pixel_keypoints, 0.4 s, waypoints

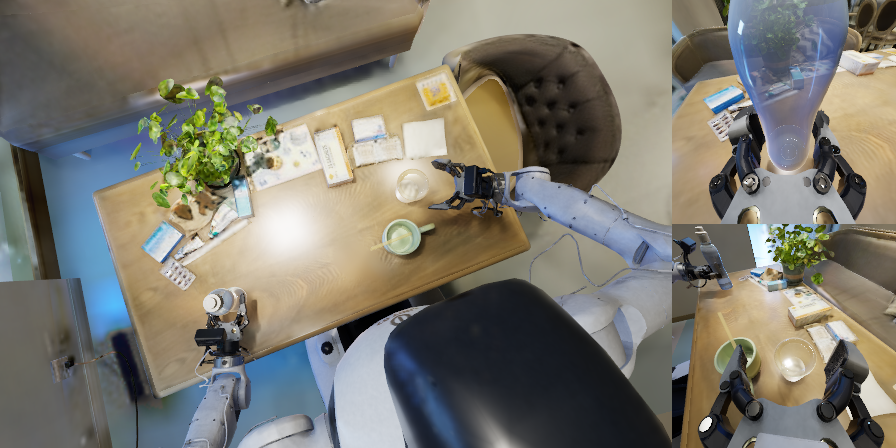R 240 -101 965, -98 -7 20, 10 -99 13, 112. L -292 198 1015, -7 -98 18, 100 -7 1, 68. Camera 1136, 0 -11 -99

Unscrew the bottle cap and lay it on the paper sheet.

R626457470575487481579418481 L407658504417590503400590505
